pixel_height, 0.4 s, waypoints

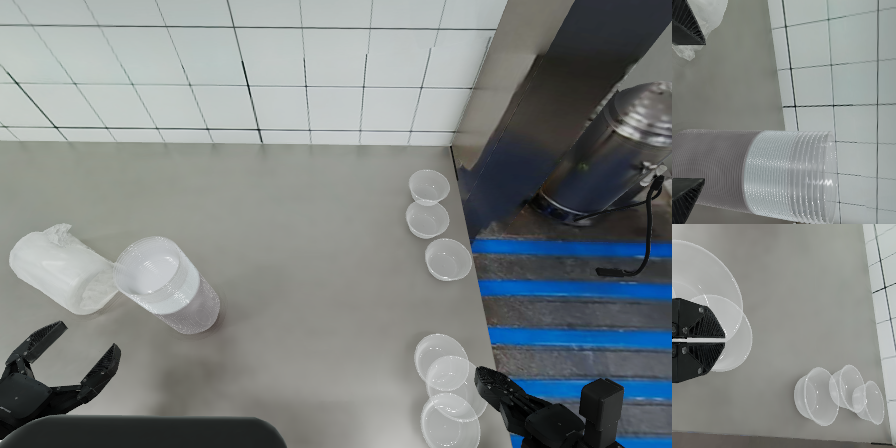R 265 673 99, -40 61 68, 92 26 30, 5. L -419 623 171, 33 25 91, 94 2 -34, 108. Camera 793, 0 85 52, 100 0 0

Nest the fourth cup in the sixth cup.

R487400113509499499497
